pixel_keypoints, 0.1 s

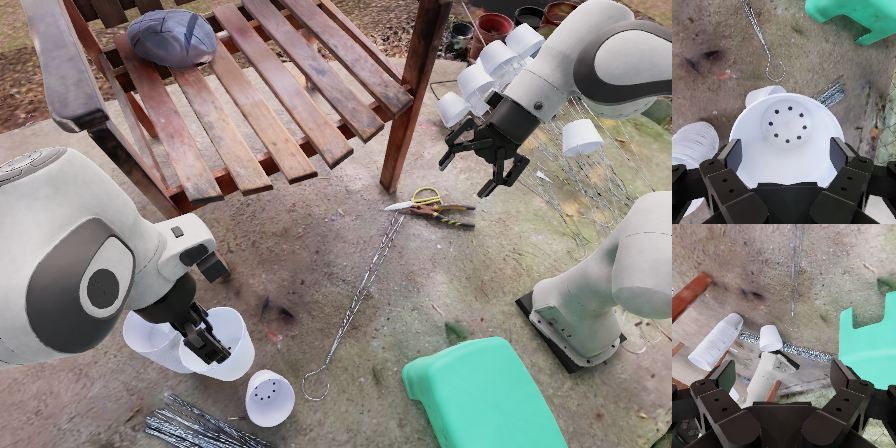R 237 -81 698, -53 73 43, 83 54 11, 85. L -185 164 550, 23 65 72, 59 49 -64, 78. Camera 969, 0 -48 -88

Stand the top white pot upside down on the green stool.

R652361497586423466630467484 L340590520405683505376634504
